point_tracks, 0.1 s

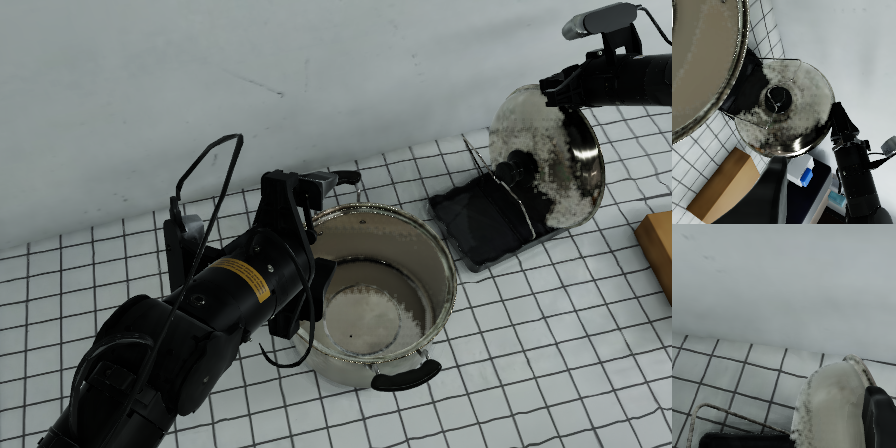R 293 -188 862, -42 -16 89, 87 -34 34, 13. L -14 1 579, 43 -38 82, 2 -91 -42, 80. Camera 834, 0 -54 -84
0: (627.3, 80.5, 0.754)
1: (544.6, 87.0, 0.856)
2: (563.1, 80.5, 0.867)
10: (249.1, 285.1, 0.480)
11: (321.0, 172.9, 0.558)
12: (320.1, 273.1, 0.600)

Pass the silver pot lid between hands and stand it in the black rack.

0: (627.6, 80.5, 0.753)
1: (536.9, 89.9, 0.850)
2: (570.9, 77.9, 0.871)
10: (249.3, 285.1, 0.480)
11: (321.3, 172.8, 0.558)
12: (320.2, 273.3, 0.600)
